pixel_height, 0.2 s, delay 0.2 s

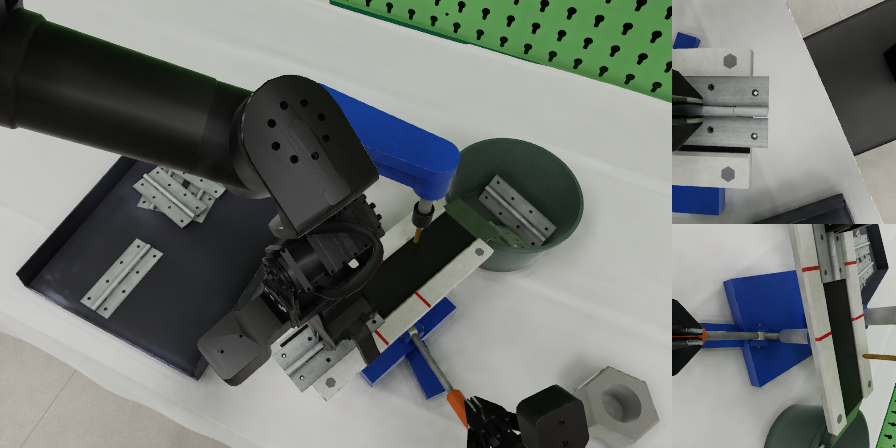R 164 651 134, -30 64 70, 92 0 40, 0. L -7 602 213, 1 100 -1, -65 2 76, 8. Camera 772, 0 86 52, 100 0 0

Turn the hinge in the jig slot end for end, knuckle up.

R476413121 L326333171503500497515
